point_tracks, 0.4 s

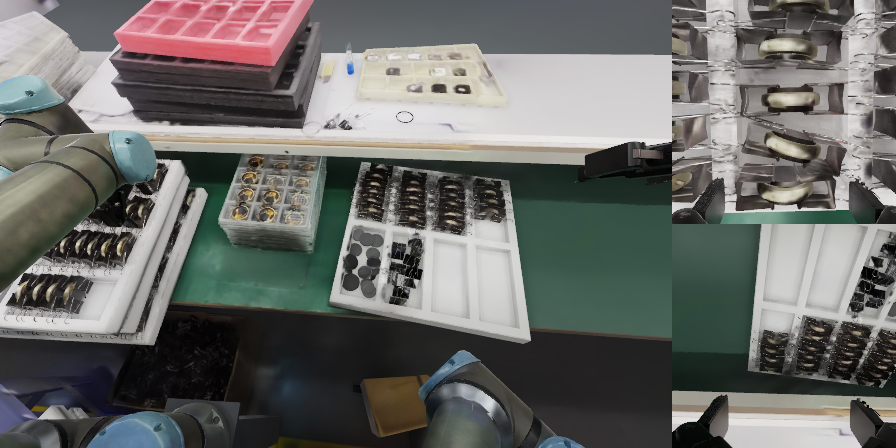R 384 -67 417, 5 5 100, -100 -2 5, 88. L -462 -34 716, 1 50 87, 8 -86 50, 88. Camera 753, -3 -53 -85
0: (719.4, 149.6, 0.297)
1: (655.0, 175.9, 0.414)
2: (573.4, 175.0, 0.420)
10: (107.7, 177.7, 0.613)
11: (150.3, 191.4, 0.743)
12: (132.0, 229.5, 0.690)

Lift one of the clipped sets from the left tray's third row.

10: (111.3, 180.6, 0.620)
11: (149.5, 200.6, 0.741)
12: (138.2, 224.3, 0.707)
